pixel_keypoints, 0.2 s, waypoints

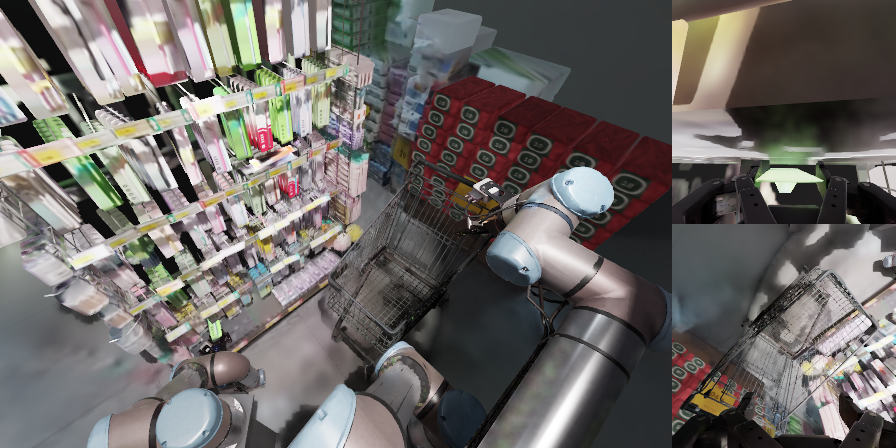R 354 24 702, -3 23 97, -100 -4 -2, 87. L -658 605 1509, -45 -36 82, -88 34 -33, 60. Camera 1575, 3 -66 -75

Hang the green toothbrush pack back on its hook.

L380680509377658517384655506
